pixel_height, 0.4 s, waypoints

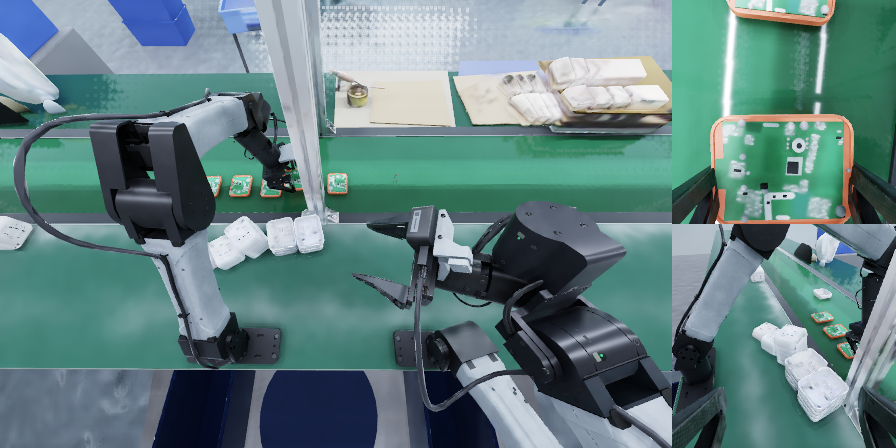R 46 298 94, -93 23 30, 30 -2 95, 78. L -137 512 387, 37 93 2, 10 -3 -99, 77. Camera 554, -1 91 42, 100 1 0

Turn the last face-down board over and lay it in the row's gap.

R371249256502502498501 L298181024500507495486
